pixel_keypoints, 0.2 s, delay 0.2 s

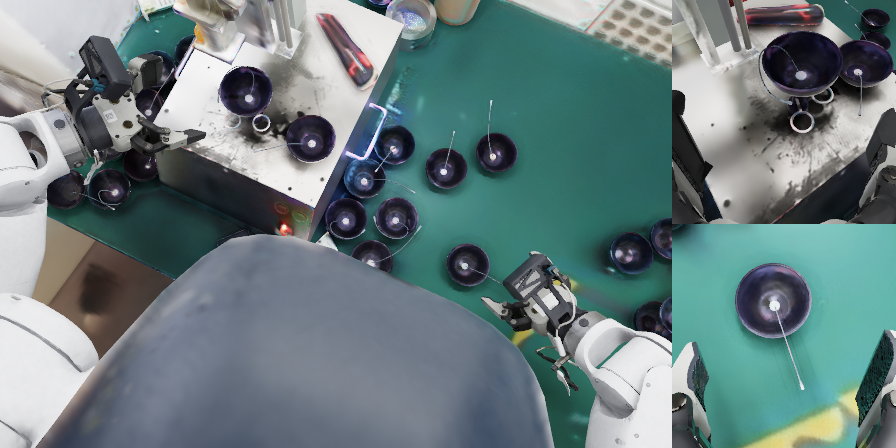R 283 90 869, -47 -44 77, 77 -63 10, 101. L -211 -175 732, 82 -42 39, 51 84 -16, 107. Camera 978, 0 -19 -98

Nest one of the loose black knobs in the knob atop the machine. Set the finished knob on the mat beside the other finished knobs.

R716632516635611515683541517 L272366506377375506337270505
